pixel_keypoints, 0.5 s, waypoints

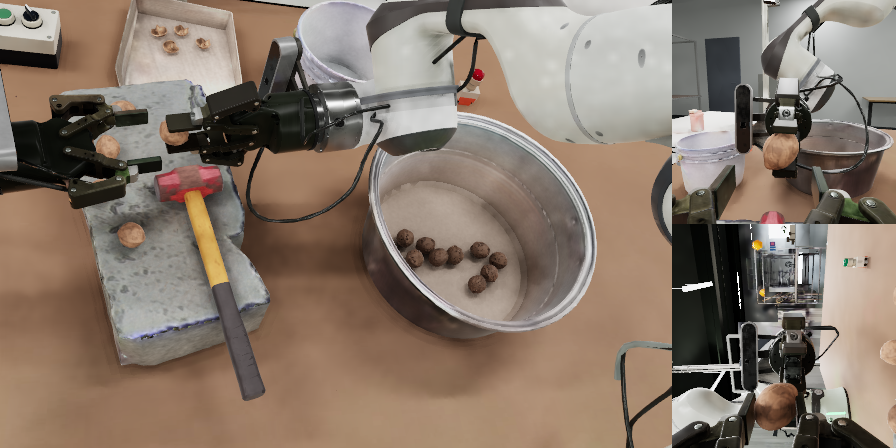R -186 -105 724, -91 16 -39, -27 47 84, 36. L -220 -98 729, 90 -18 39, 35 84 -41, 66. Camera 847, 25 -50 -83

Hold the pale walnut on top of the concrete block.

R419358504322368527321384484 L205396500323417501307335498
